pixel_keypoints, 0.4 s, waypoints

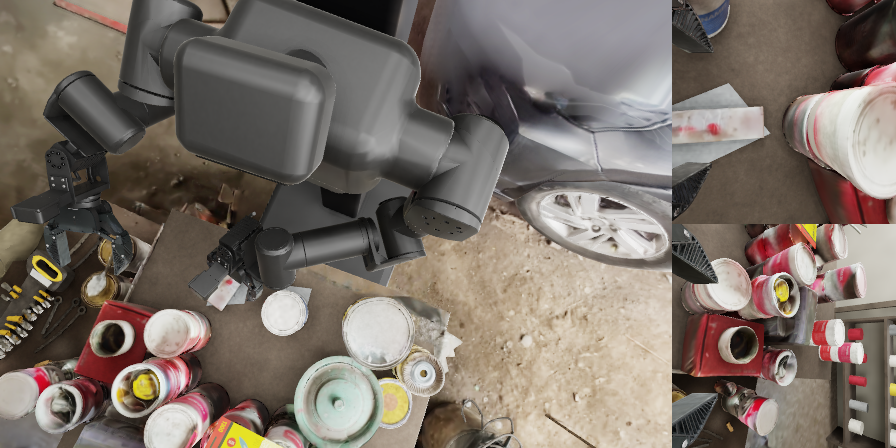R -491 104 750, -11 92 38, -99 -14 3, 108. L -270 163 973, -30 55 78, -79 -60 12, 108. Camera 1069, 0 -22 -97

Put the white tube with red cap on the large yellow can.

L398560537378570534415611536
